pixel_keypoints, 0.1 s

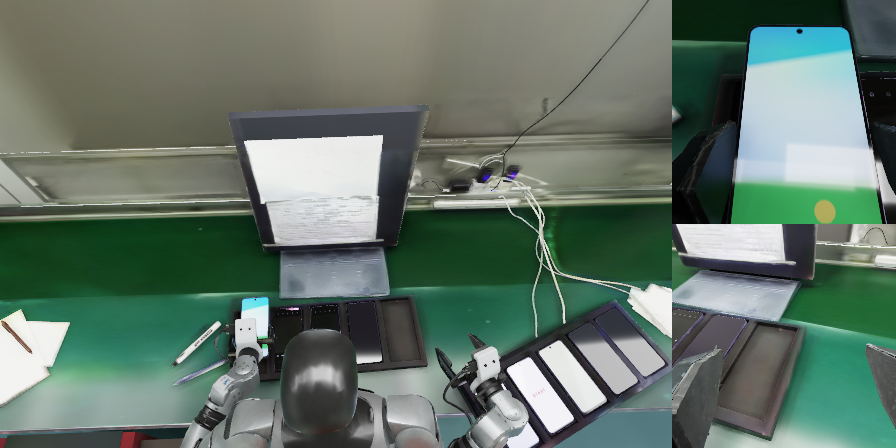R 267 270 915, -40 -59 71, 92 -30 27, 80. L -212 271 1061, -7 -39 92, 100 -6 4, 75. Camera 1086, -2 -56 -83

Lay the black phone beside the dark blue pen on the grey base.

L418695502434645499413648502
